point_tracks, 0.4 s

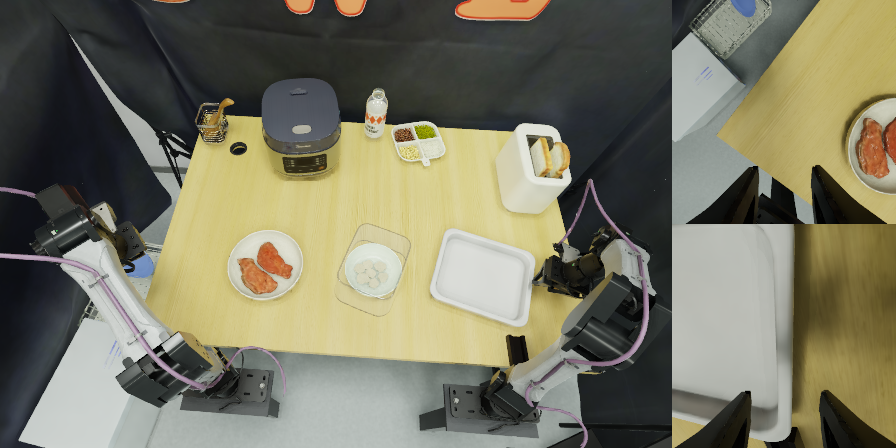R 530 155 977, -24 40 89, 91 42 5, 39. L -429 63 791, -16 19 97, 82 -52 24, 29. Camera 1009, 0 -49 -87
0: (581.6, 270.8, 0.871)
1: (533.6, 279.8, 0.976)
2: (554.0, 289.3, 0.979)
10: (103.7, 246.9, 0.675)
11: (139.4, 248.1, 0.797)
12: (117.1, 260.8, 0.786)

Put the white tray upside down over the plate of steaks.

0: (581.7, 270.8, 0.871)
1: (533.6, 279.8, 0.975)
2: (554.1, 289.4, 0.978)
10: (89.1, 252.7, 0.655)
11: (121.1, 247.1, 0.777)
12: (96.8, 260.0, 0.762)
